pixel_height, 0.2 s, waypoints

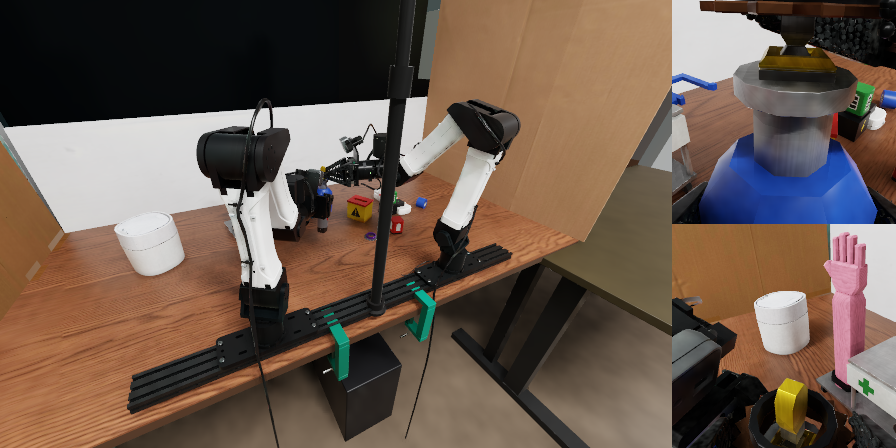R -29 275 750, -99 4 -12, -11 11 99, 49. L -40 344 741, 39 11 92, 92 -1 -39, 54. Camera 528, 0 51 86, 100 0 0

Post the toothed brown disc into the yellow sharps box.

R326167271501500501488 L323196183500500500487
